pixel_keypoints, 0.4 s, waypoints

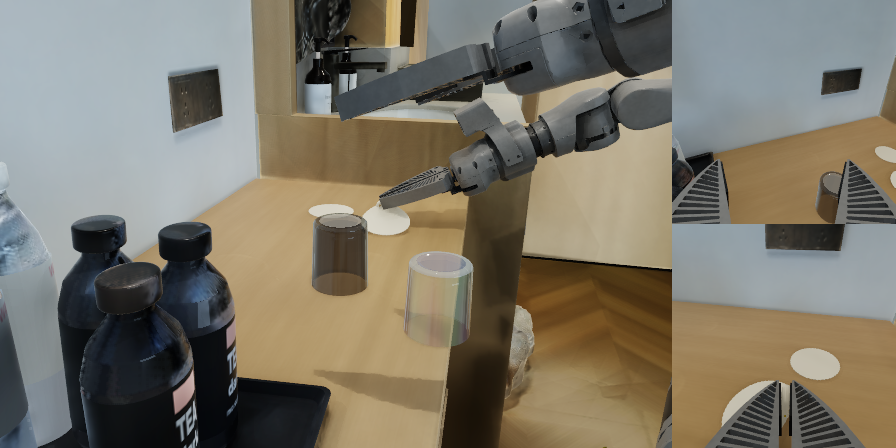R 88 -41 954, -91 37 19, 6 -35 94, 9. L 47 -110 502, -77 18 62, 57 -26 78, 119. Camera 316, 0 -94 -33

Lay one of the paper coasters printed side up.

R638367455567413461565405450
